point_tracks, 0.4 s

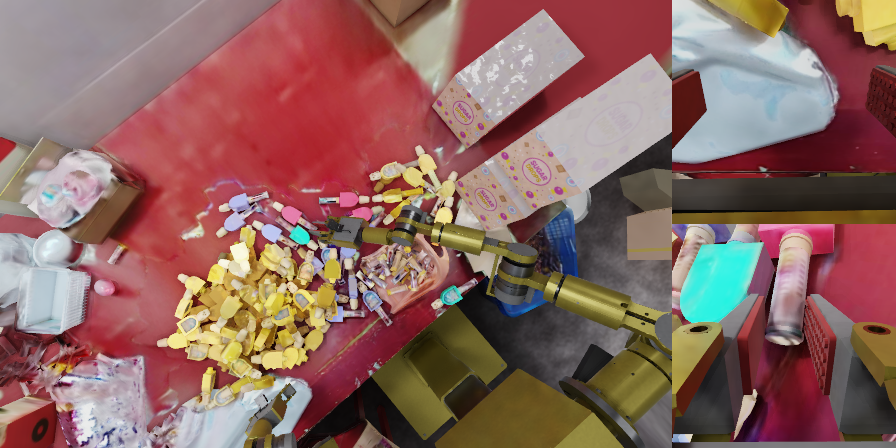R -69 15 1282, -74 -8 67, 39 -86 33, 22. L -180 522 1130, 0 11 99, 76 -65 7, 83. Camera 1304, 0 -10 -100
0: (342.0, 231.5, 1.202)
1: (313.1, 233.8, 1.275)
2: (318.2, 223.1, 1.289)
10: (269.4, 413.6, 1.011)
11: (289.3, 386.1, 1.134)
12: (263.0, 409.6, 1.126)

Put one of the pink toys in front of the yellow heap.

0: (342.2, 231.3, 1.202)
1: (314.2, 231.5, 1.278)
2: (317.7, 224.2, 1.287)
10: (269.4, 413.5, 1.011)
11: (289.3, 386.1, 1.134)
12: (263.0, 409.5, 1.126)
